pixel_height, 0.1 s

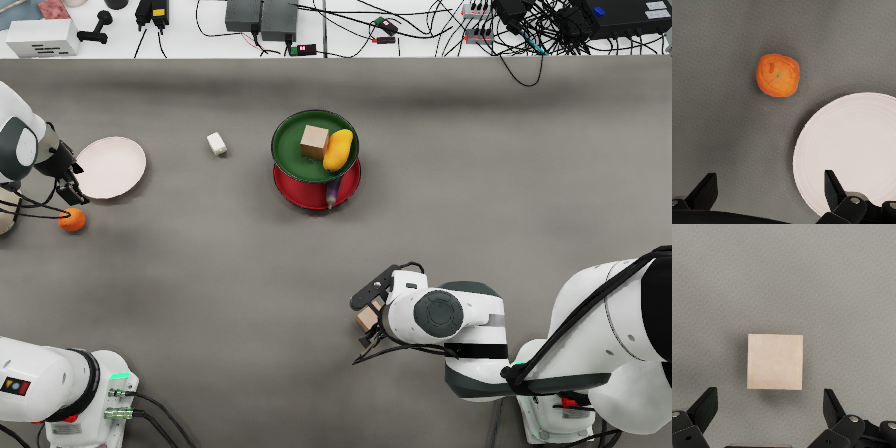R 127 951 166, -11 99 13, 77 0 63, 89. L -602 912 483, -1 100 -1, -38 1 93, 89. Camera 1053, 2 92 39, 100 -2 0

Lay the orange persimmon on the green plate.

R383322102500500500501 L062197128501497499500
